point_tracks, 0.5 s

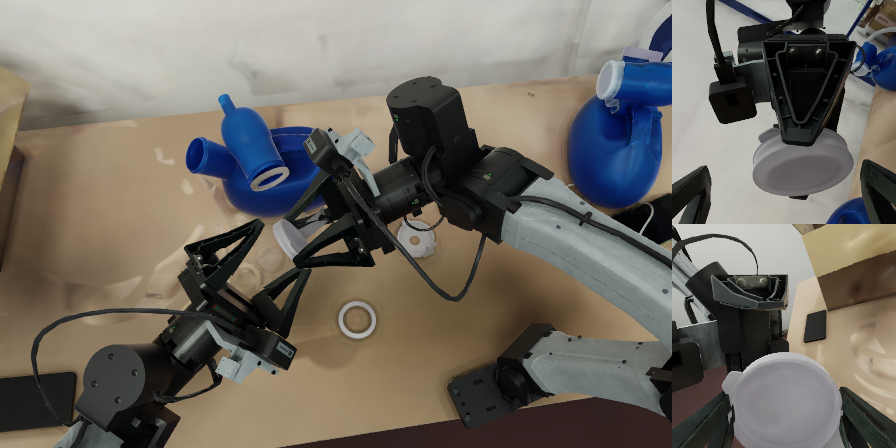R -40 16 564, -90 44 0, -30 -60 75, 62. L -63 33 553, 70 -71 7, 49 55 68, 88. Camera 803, 3 -42 -91
0: (398.3, 190.1, 0.564)
1: (309.4, 263.2, 0.533)
2: (291.1, 217.0, 0.594)
10: (196.4, 335.8, 0.545)
11: (304.0, 278.7, 0.590)
12: (246.3, 227.1, 0.517)

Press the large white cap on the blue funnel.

0: (398.2, 189.9, 0.564)
1: (304.4, 250.6, 0.548)
2: (295.2, 227.4, 0.579)
10: (207.1, 329.3, 0.549)
11: (313.1, 274.3, 0.596)
12: (257.9, 220.4, 0.524)
